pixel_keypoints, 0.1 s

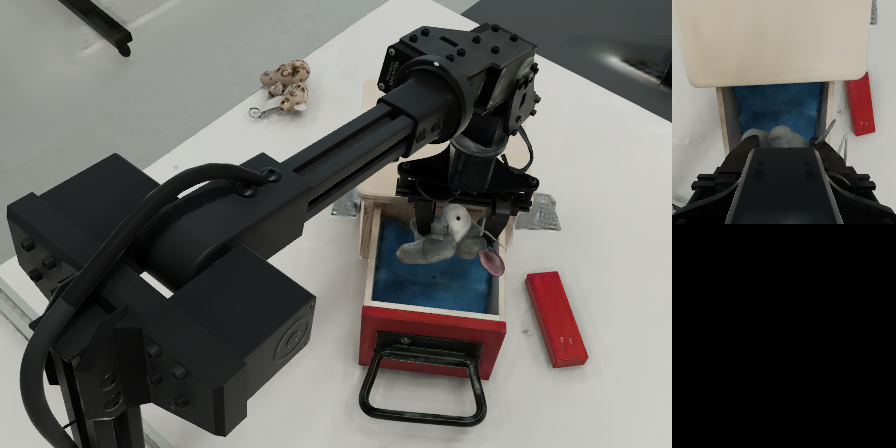R 93 -3 569, -2 59 81, 99 13 -7, 41. Camera 597, 0 -59 -80

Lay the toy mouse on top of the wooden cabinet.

R648329499585488499655501500
